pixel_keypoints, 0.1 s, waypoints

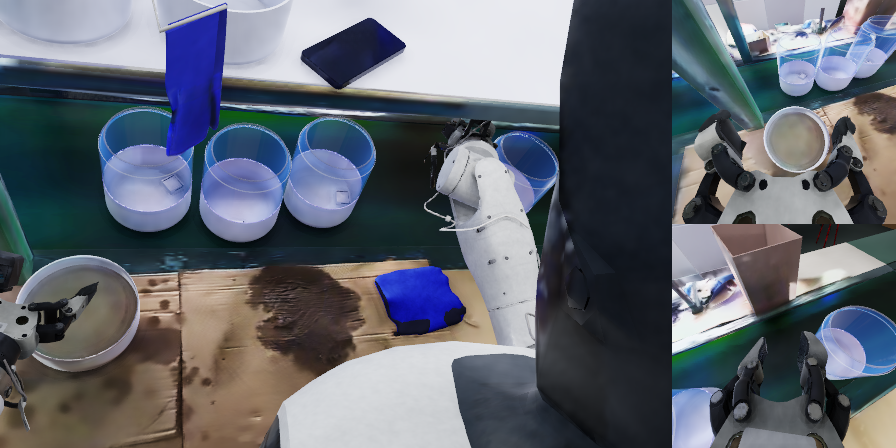R 257 -189 1025, 17 -51 84, 92 38 4, 44. L -370 61 663, 1 -63 78, 96 23 18, 120. Camera 879, 26 -55 -80

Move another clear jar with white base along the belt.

R583405452564352454599371458
